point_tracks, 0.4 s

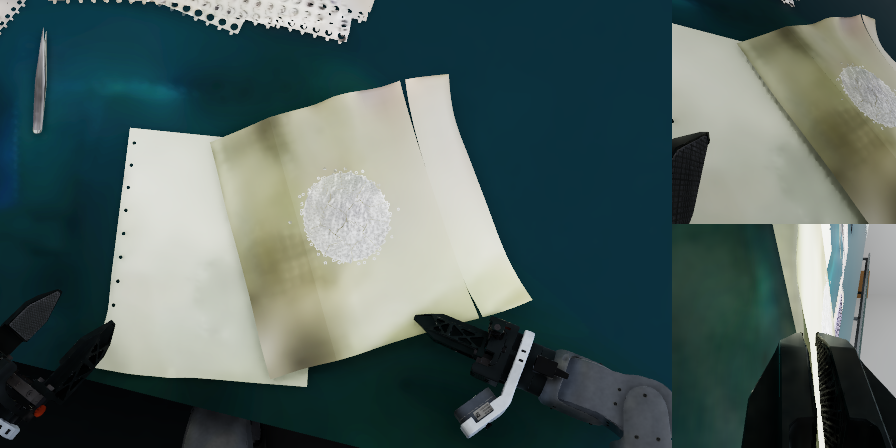R 95 105 638, -89 -35 31, -17 -38 -91, 3. L -237 81 541, 54 -70 47, 80 26 -54, 80. Camera 695, 6 -20 -98
0: (536.0, 369.6, 0.601)
1: (425.3, 324.8, 0.649)
2: (424.5, 319.9, 0.628)
10: (-35.2, 427.0, 0.485)
11: (107.8, 333.4, 0.514)
12: (45.0, 295.5, 0.568)

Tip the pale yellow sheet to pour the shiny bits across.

0: (539.1, 365.7, 0.597)
1: (427.4, 319.7, 0.641)
2: (427.1, 315.6, 0.623)
10: (-42.5, 428.9, 0.484)
11: (99.7, 333.1, 0.511)
12: (37.3, 295.7, 0.567)
